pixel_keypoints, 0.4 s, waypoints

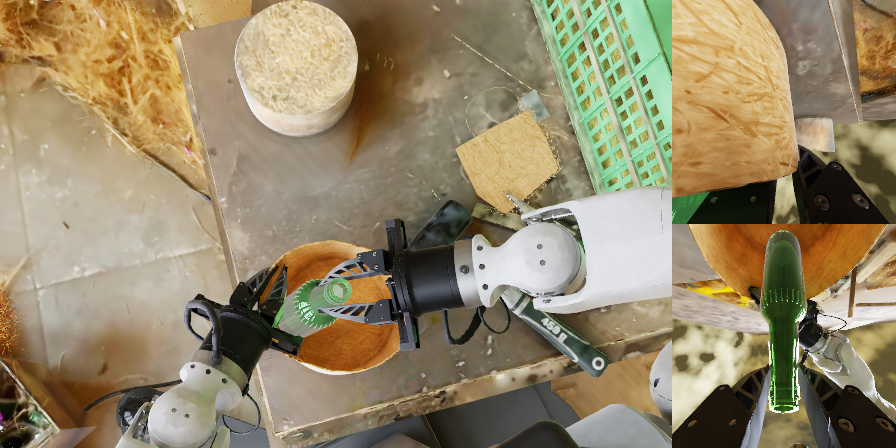R -9 80 963, -93 16 32, 10 97 -21, 28. L -76 63 1102, 37 -71 60, -92 -35 16, 7. Camera 1192, 0 -21 -98

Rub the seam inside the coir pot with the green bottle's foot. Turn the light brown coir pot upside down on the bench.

R595596495496588499497613509 L403678500435566499449574500
